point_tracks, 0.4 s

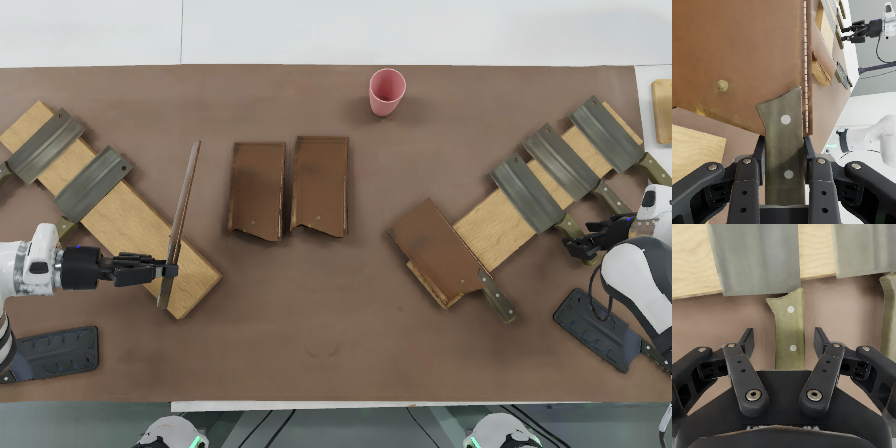R 533 25 806, -9 0 100, 86 -51 8, 64. L -312 84 692, 88 6 48, 46 18 -87, 32. Camera 860, 0 -12 -99
0: (626.5, 236.8, 0.686)
1: (563.0, 245.0, 0.803)
2: (593.6, 225.4, 0.809)
10: (94.9, 268.0, 0.634)
11: (171.6, 272.5, 0.669)
12: (169.7, 264.7, 0.714)

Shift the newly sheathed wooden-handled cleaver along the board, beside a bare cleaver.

0: (620.5, 236.4, 0.705)
1: (560.3, 244.4, 0.822)
2: (590.4, 224.8, 0.827)
10: (63.0, 278.1, 0.636)
11: (139.2, 290.3, 0.685)
12: (139.5, 286.3, 0.702)
